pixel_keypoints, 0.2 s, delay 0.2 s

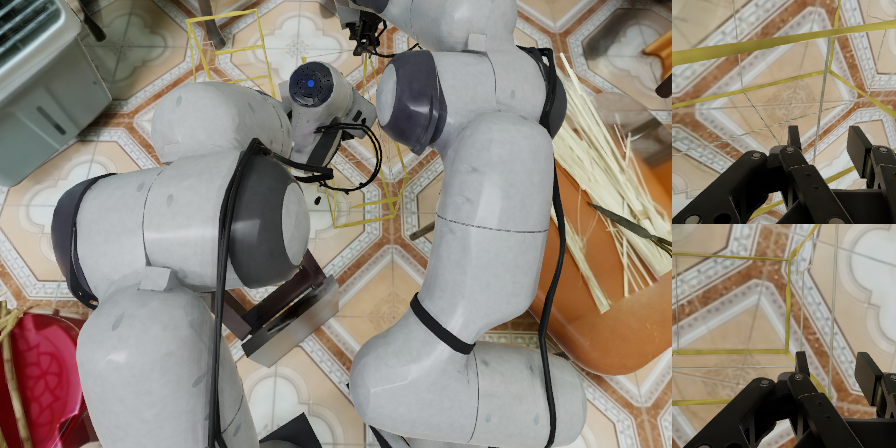R 48 -436 1046, -26 27 93, -22 -95 22, 39. L 28 -252 973, 19 -12 97, -19 -98 -9, 39. Camera 1058, 0 -37 -93

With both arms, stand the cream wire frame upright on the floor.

R532189529520258526514224527 L507323530513313526518355527
